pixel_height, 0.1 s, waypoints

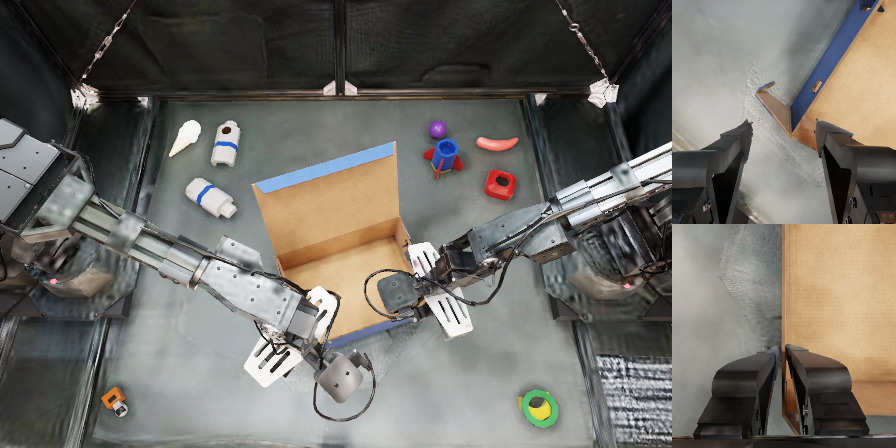R 111 758 200, -35 93 -15, -33 3 94, 3. L -78 730 142, -1 100 0, 66 1 76, 48. Camera 828, -2 90 43, 100 2 0

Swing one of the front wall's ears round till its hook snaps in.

R413313067501499499497 L296346065500501500501
